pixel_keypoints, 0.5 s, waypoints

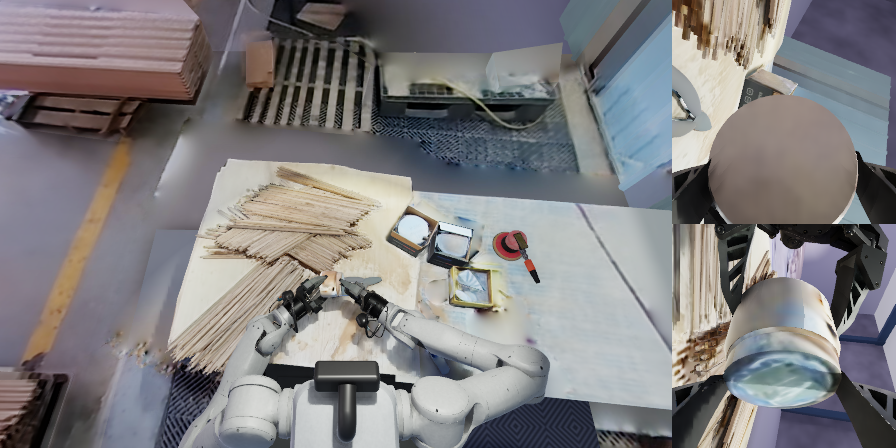R 20 202 1165, -80 -46 39, -17 -45 -88, 76. L -28 202 1173, 76 -53 38, -16 -72 -68, 81. Camera 1297, -1 -42 -91

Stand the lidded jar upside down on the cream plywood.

R536620500507593485505586516 L463623501490582513493598490
